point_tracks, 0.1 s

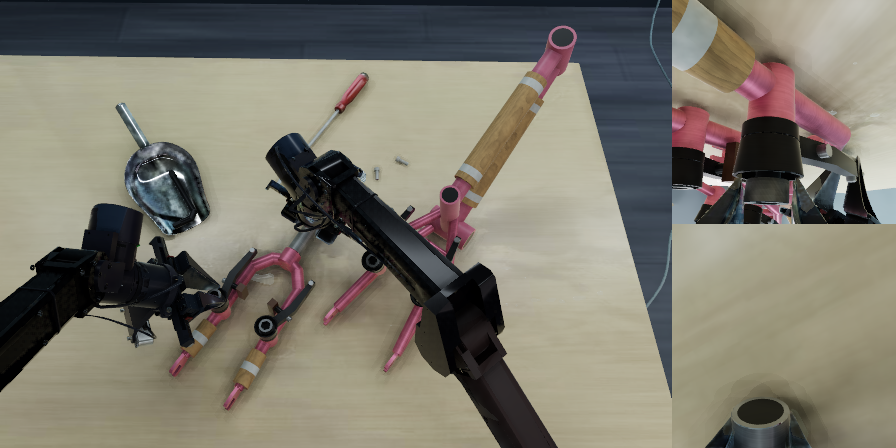R -37 -2 960, -7 21 98, 84 53 -6, 25. L -178 103 832, 58 20 79, -38 -79 48, 26. Camera 849, 0 -50 -86
0: (316.4, 205.8, 0.843)
1: (302.8, 215.7, 0.962)
2: (325.2, 229.9, 0.959)
10: (144.9, 284.4, 0.738)
11: (209.9, 281.0, 0.844)
12: (218.7, 307.8, 0.821)

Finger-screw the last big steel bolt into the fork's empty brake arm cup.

0: (316.4, 205.8, 0.843)
1: (309.1, 219.7, 0.961)
2: (319.0, 226.0, 0.960)
10: (145.4, 275.2, 0.721)
11: (206.4, 274.1, 0.832)
12: (215.9, 305.7, 0.807)
